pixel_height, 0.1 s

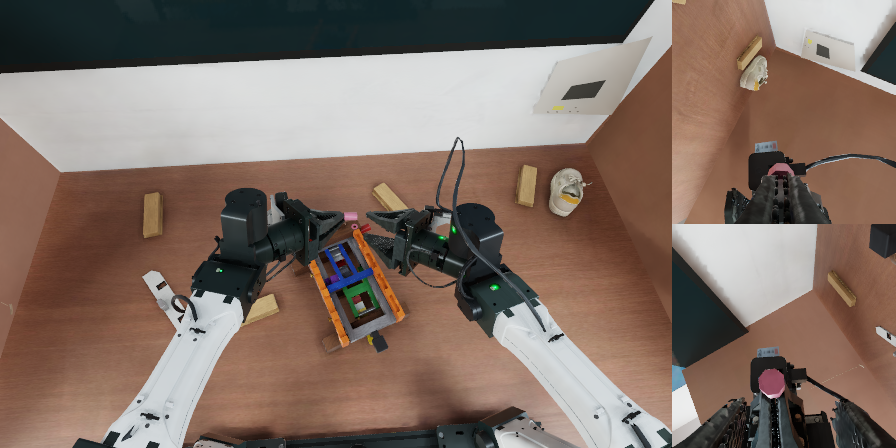R 63 570 307, -80 28 53, -4 85 -52, 40. L -5 562 322, 78 32 54, 6 -89 44, 5. Camera 865, -1 88 48, 100 1 0

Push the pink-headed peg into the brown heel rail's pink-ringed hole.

R373227296500500500501 L338221292495501499495
